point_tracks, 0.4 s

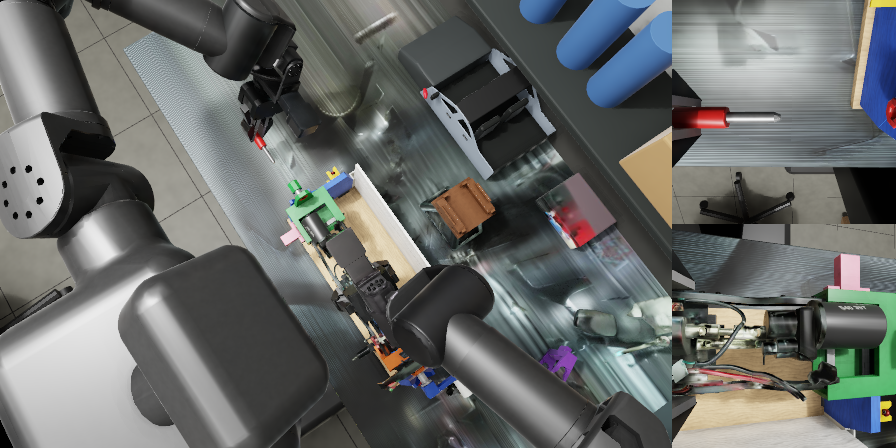R 42 105 871, -18 -9 98, 82 -56 10, 76. L -165 -188 961, -33 48 81, -74 40 -54, 16. Camera 1026, 0 -19 -98
0: (376.1, 297.2, 0.753)
1: (337.2, 296.2, 0.866)
2: (380.3, 266.4, 0.875)
10: (267.2, 88.9, 0.864)
11: (247.4, 133.9, 0.952)
12: (262.1, 128.6, 0.971)

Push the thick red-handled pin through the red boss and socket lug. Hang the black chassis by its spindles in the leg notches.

0: (375.6, 297.4, 0.762)
1: (346.2, 290.3, 0.876)
2: (370.6, 273.3, 0.882)
10: (267.2, 88.9, 0.864)
11: (250.6, 132.7, 0.956)
12: (258.8, 129.7, 0.967)
